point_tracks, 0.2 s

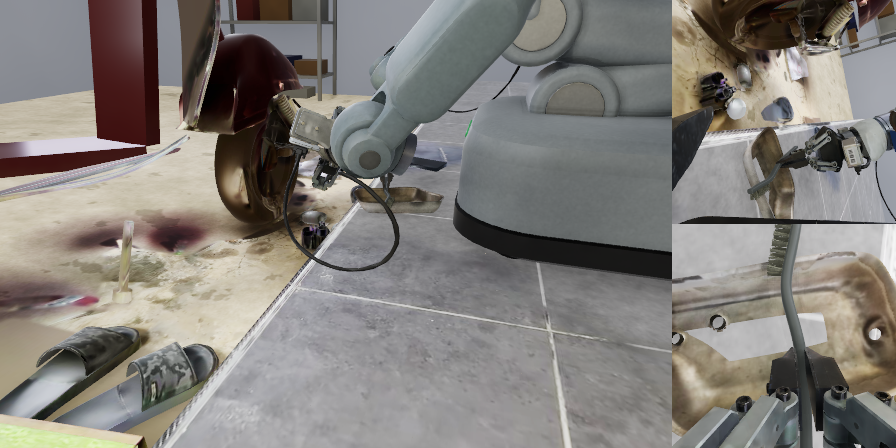R 123 -86 1157, -5 99 -12, -100 -4 8, 7. L -22 -138 885, -21 -10 97, 31 -95 -3, 101. Camera 578, 1 -92 -39
0: (387.5, 141.7, 1.172)
1: (391.4, 189.1, 1.156)
2: (380.5, 188.8, 1.158)
10: (338.0, 147.0, 0.768)
11: (334.4, 120.0, 0.882)
12: (314.8, 181.2, 0.887)

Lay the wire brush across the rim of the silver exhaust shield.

0: (387.7, 141.5, 1.171)
1: (399.6, 189.1, 1.153)
2: (372.8, 188.3, 1.158)
10: (338.2, 147.0, 0.768)
11: (334.6, 119.9, 0.883)
12: (314.9, 181.5, 0.887)
